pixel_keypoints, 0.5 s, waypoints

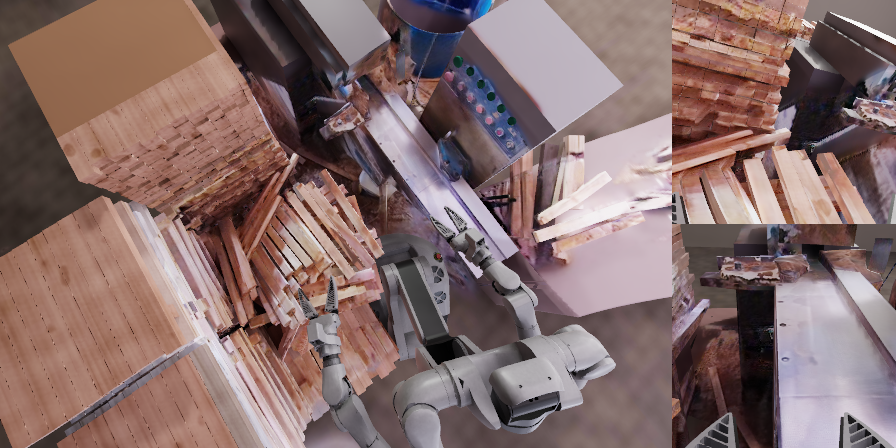R 407 -38 1159, -47 -70 54, 85 -52 6, 60. L -71 214 1042, -22 -84 49, 89 -38 -26, 119. Camera 1208, 0 -18 -98

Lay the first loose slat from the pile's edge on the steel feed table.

R604508515574489518592469516 L474655492483594493452612491
